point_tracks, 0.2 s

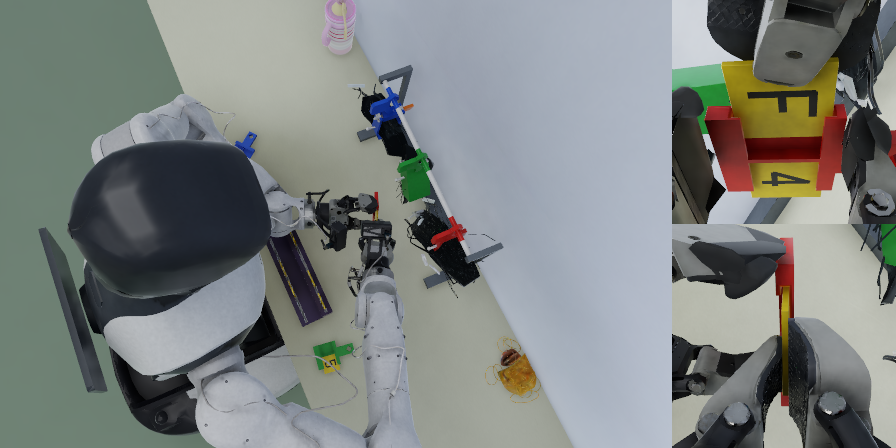R 103 -1 1186, 3 -81 59, 100 5 1, 2. L 94 -24 1209, 100 1 3, -3 76 65, 59. Camera 1330, 1 -25 -97
0: (377.5, 264.3, 1.115)
1: (372.1, 223.4, 1.186)
2: (380.9, 223.8, 1.186)
10: (326.0, 214.0, 1.205)
11: (371.3, 226.2, 1.234)
12: (373.8, 202.5, 1.183)

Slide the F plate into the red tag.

0: (377.2, 262.2, 1.124)
1: (372.4, 221.5, 1.193)
2: (380.2, 221.8, 1.193)
10: (326.1, 213.9, 1.205)
11: (372.0, 220.2, 1.221)
12: (373.2, 208.6, 1.196)
